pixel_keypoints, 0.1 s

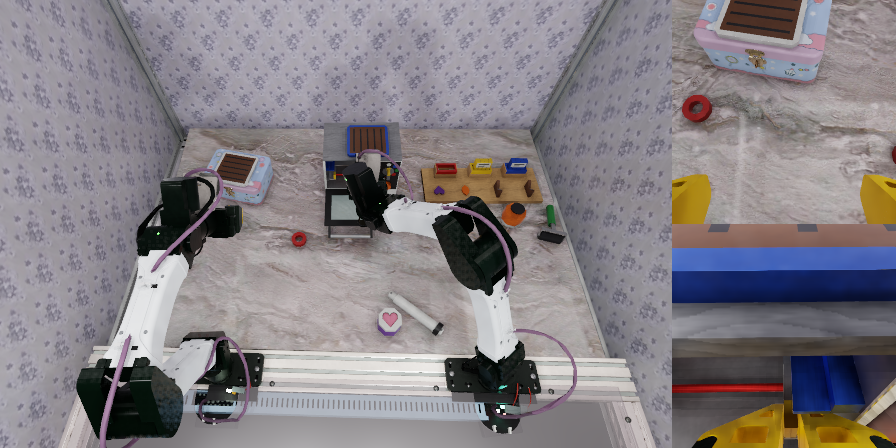R 82 -130 1026, 4 -52 85, 100 1 -4, 6. L -269 -23 861, 4 -23 97, 100 2 -4, 69. Camera 906, -2 -53 -85

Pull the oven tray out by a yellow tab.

R531473484526439483533439484 L362503500403485500362484500
